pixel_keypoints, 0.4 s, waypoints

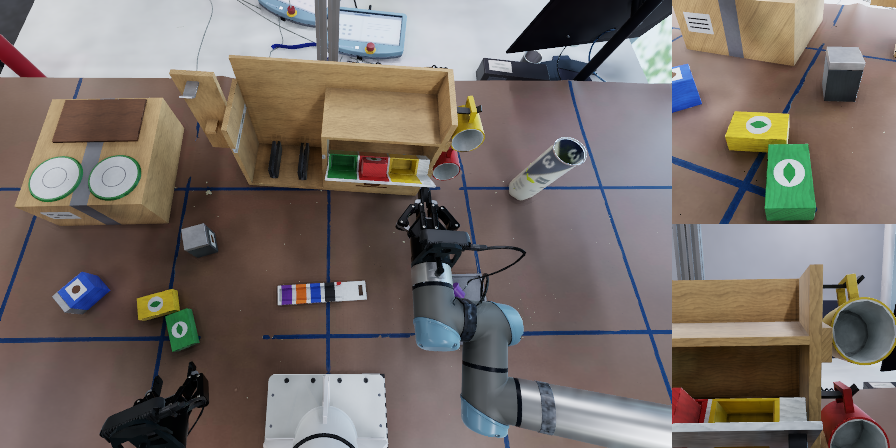R 197 -62 702, 6 -87 49, 100 7 0, 13. L -331 308 649, -29 -40 87, 93 -34 15, 67. Camera 811, 2 -34 -94

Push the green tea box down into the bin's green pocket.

R592532502583459502592460502 L341744643366669620332689623
